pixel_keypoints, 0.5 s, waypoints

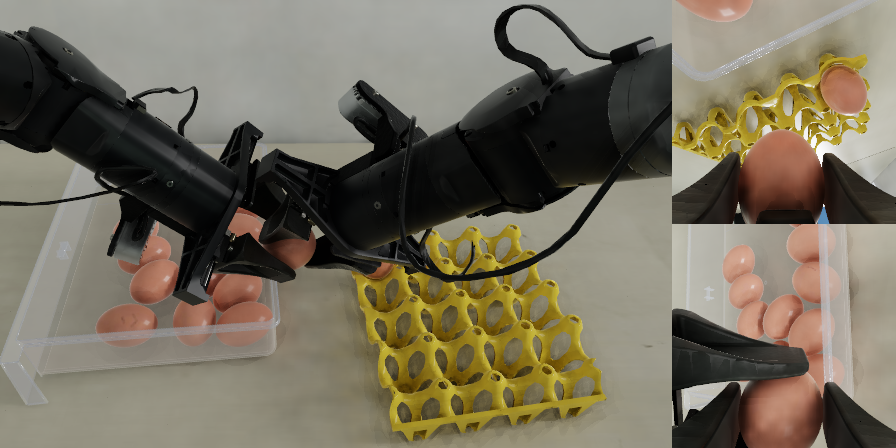R -35 14 466, -66 29 69, 73 46 51, 42. L -46 20 472, 68 49 55, 18 -84 52, 42. Camera 457, 1 -75 -66

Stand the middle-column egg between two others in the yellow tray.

R580462492450510497499553490 L310411495440472502417580488
